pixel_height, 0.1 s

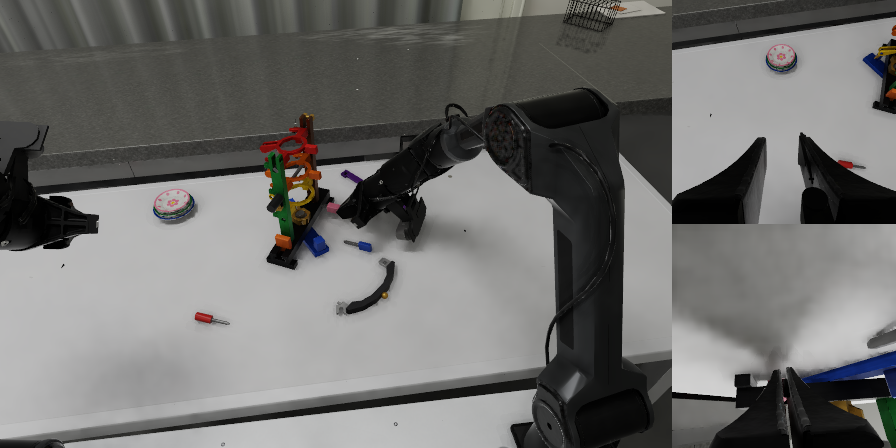R -3 559 609, -66 71 25, -36 -1 -93, 0. L -331 356 383, -2 71 70, 100 6 -4, 24. Camera 582, -3 70 72, 100 4 0

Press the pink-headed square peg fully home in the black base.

R343210022500501499500 L065222226500500500501
